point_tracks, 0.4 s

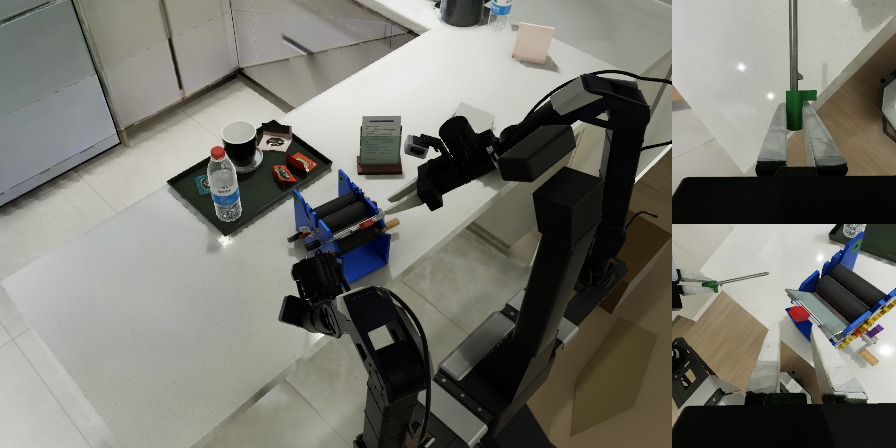R 111 -39 1251, -84 41 36, 8 -57 82, 29. L -66 173 1166, -33 17 93, 91 31 27, 15. Camera 1148, 0 -66 -75
0: (446.5, 178.0, 1.207)
1: (391.9, 211.2, 1.231)
2: (392.0, 197.8, 1.271)
10: (320.5, 315.3, 1.055)
11: (309.0, 319.9, 1.171)
12: (291.6, 314.8, 1.162)

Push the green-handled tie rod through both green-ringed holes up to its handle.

0: (442.0, 181.7, 1.206)
1: (388.4, 216.5, 1.228)
2: (386.4, 201.0, 1.265)
10: (320.4, 315.3, 1.055)
11: (305.3, 318.8, 1.169)
12: (295.3, 315.9, 1.164)
